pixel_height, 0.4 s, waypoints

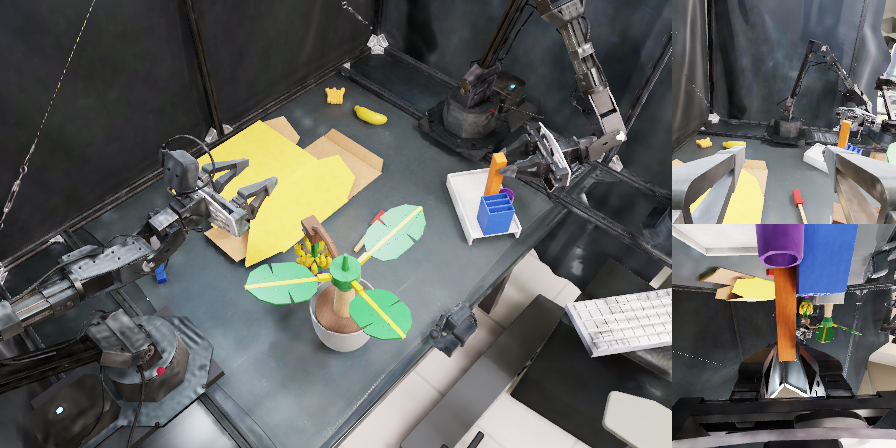R 327 741 754, -96 22 -15, 15 -3 -99, 26. L -131 613 606, 68 -1 73, 73 -10 -68, 63. Camera 918, 0 78 63, 100 0 0

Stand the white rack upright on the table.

R501166173500499501474 L257173305500500500500
